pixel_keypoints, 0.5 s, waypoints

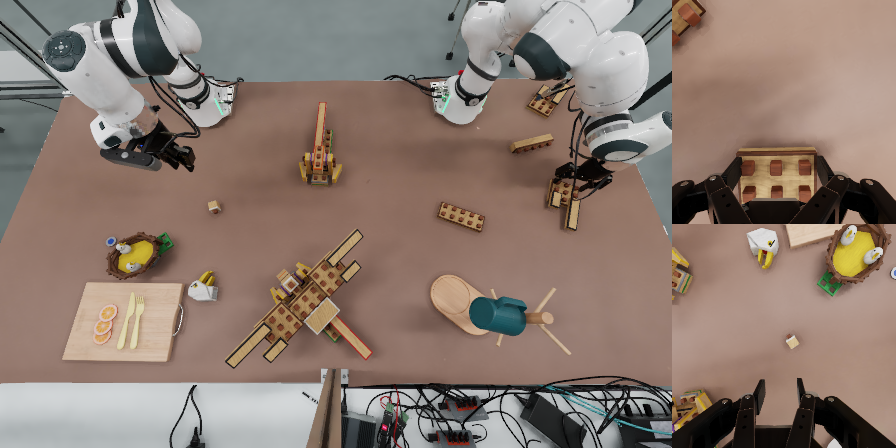R -430 -163 768, 2 34 94, -98 -19 9, 43. L 862 -142 1019, 3 33 94, 92 37 -15, 89. Camera 939, -2 -34 -94

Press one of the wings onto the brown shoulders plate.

R321374500358417501339411499 L757417496745451496712435497
